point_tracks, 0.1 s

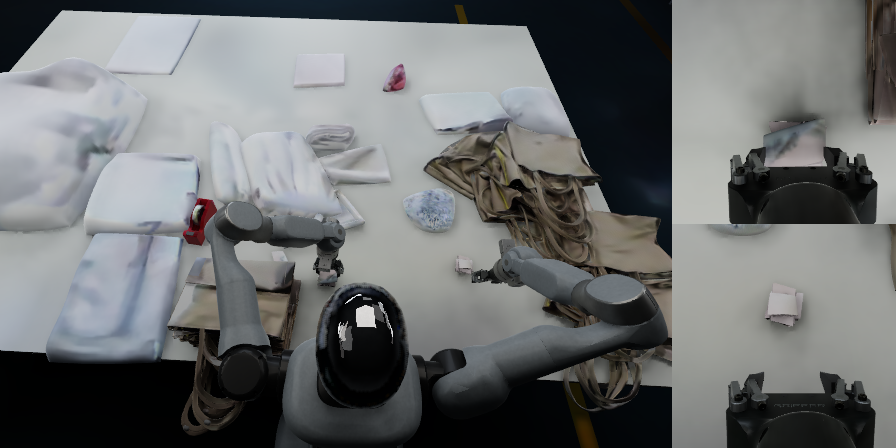R 524 206 1312, 0 33 94, 100 3 -1, 68. L -29 200 1419, -1 55 83, -99 -14 7, 68. Camera 1343, 2 -55 -84
0: (496.1, 274.8, 1.199)
1: (469.9, 281.0, 1.313)
2: (494.5, 281.8, 1.312)
10: (328.4, 261.1, 1.319)
11: (317.3, 273.9, 1.422)
12: (339.8, 277.2, 1.416)

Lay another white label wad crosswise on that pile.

0: (496.1, 274.9, 1.199)
1: (469.8, 281.1, 1.313)
2: (494.7, 281.9, 1.312)
10: (327.9, 261.6, 1.323)
11: (317.1, 274.4, 1.426)
12: (338.6, 277.6, 1.421)
